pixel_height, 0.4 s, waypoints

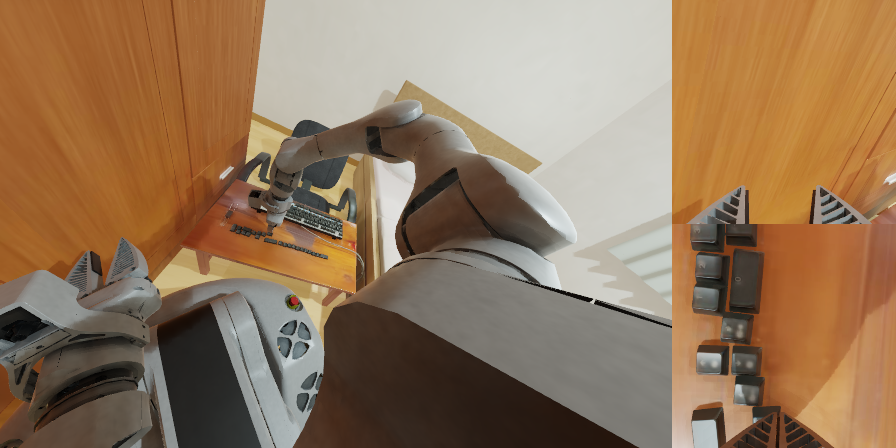R -17 664 523, 0 99 14, 5 -14 99, 0. L -251 402 184, -55 36 75, 70 -30 65, 35. Base. Head -43 54. Camera 687, 29 67 68, 92 -39 0

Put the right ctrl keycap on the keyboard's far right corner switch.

R271229028501499500525 L109252286500500500501 B500500500 E500499
